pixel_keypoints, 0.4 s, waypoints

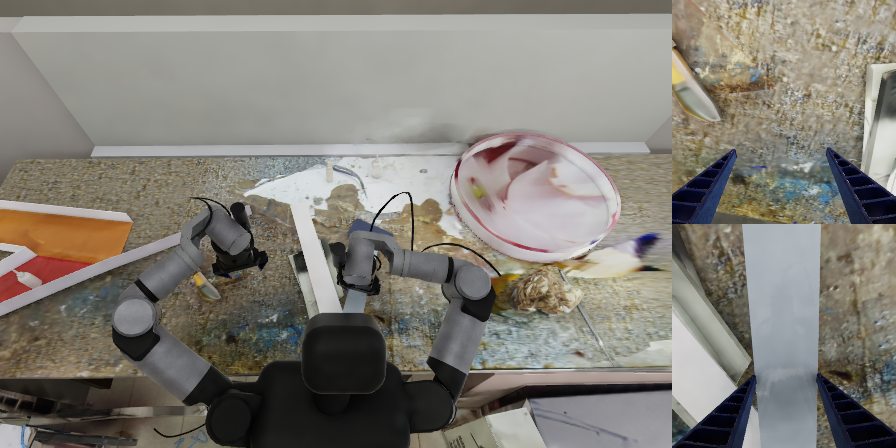R 69 208 1150, 4 39 92, 96 23 -14, 60. L -276 147 1131, -3 44 90, 96 -24 16, 89. Camera 1160, 0 -55 -84

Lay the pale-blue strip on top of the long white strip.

R503574509497590503509589514 L402550500430565501391580499
